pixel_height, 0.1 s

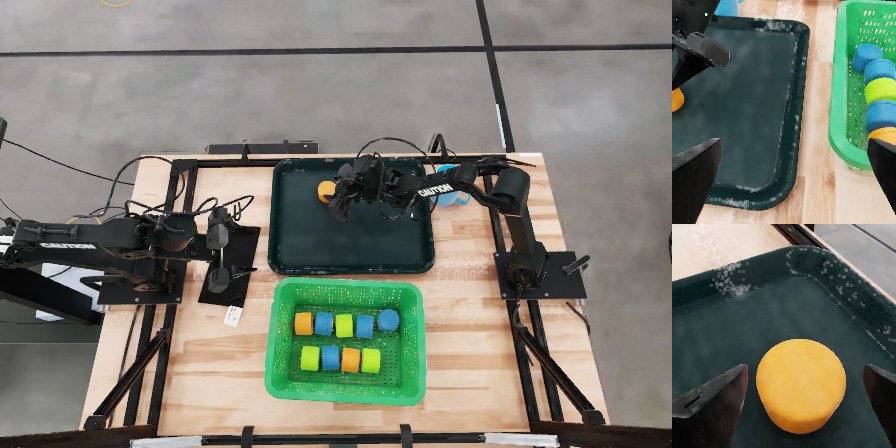R -23 973 557, -74 56 38, 46 1 89, 61. L -201 839 317, 83 54 11, 13 0 -99, 80. Camera 1036, -1 91 42, 100 1 0

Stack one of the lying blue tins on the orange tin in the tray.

R334186074493500487501 L251252197500500500500
